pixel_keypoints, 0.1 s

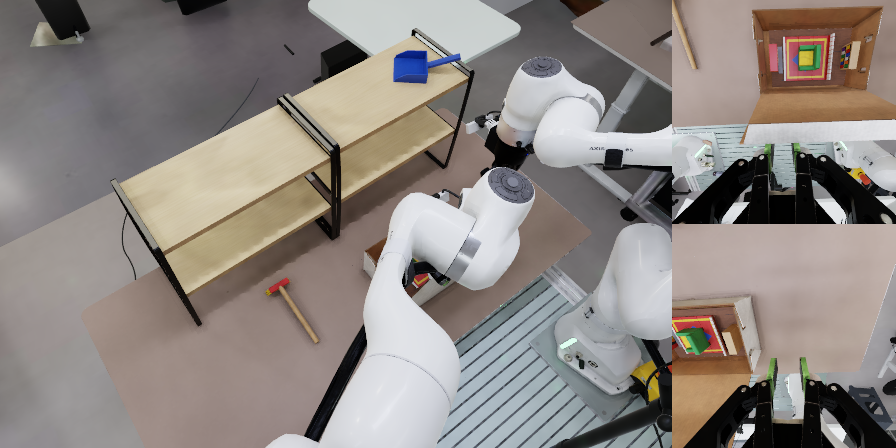R 390 -95 1218, 0 54 84, 82 -48 31, 34. L 230 104 1016, -6 46 89, 81 -49 31, 27. Camera 1150, 0 -54 -84

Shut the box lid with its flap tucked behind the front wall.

R673393500650450499668433501 L615513513608544511593559513
